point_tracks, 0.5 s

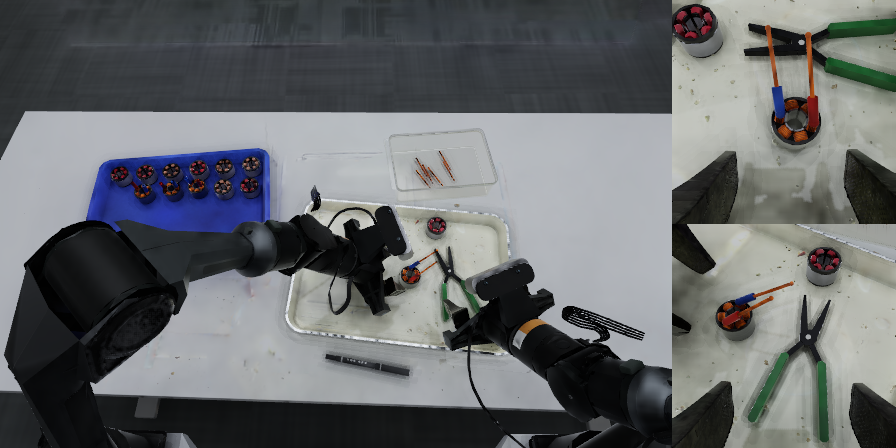R 207 113 665, -25 -23 94, 92 -36 16, 67. L 88 79 720, 61 25 75, 26 83 -49, 60. Camera 718, -3 -49 -87
0: (523.2, 335.4, 0.552)
1: (446.6, 309.6, 0.658)
2: (496.6, 287.6, 0.672)
10: (346.3, 258.1, 0.630)
11: (397.7, 294.1, 0.700)
12: (382.1, 250.9, 0.739)

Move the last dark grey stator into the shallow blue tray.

0: (523.1, 335.4, 0.552)
1: (446.2, 309.6, 0.658)
2: (496.8, 287.3, 0.671)
10: (354.4, 258.6, 0.636)
11: (405.0, 294.1, 0.706)
12: (389.5, 251.3, 0.745)
